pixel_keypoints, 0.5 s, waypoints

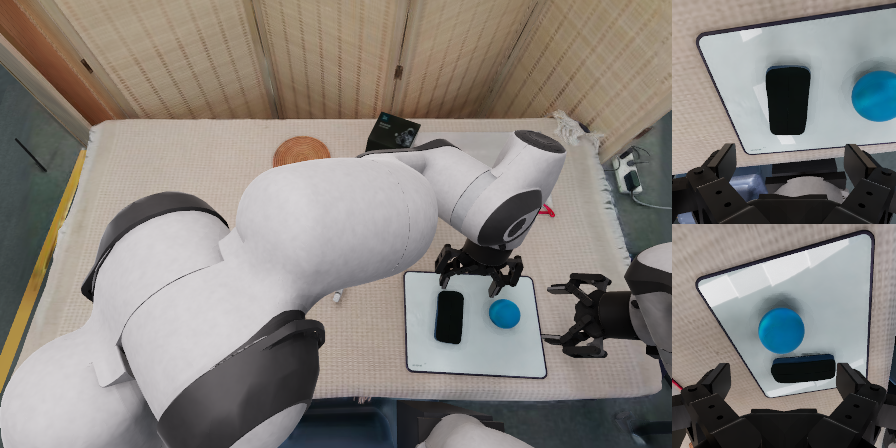R 404 170 706, -43 20 88, -31 88 -35, 84. L 257 125 730, -6 73 69, 98 16 -9, 85. Camera 867, -2 -38 -93

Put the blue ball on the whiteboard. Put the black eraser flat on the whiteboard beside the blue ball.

R782632499715593500709672499 L650534498659603498602588499
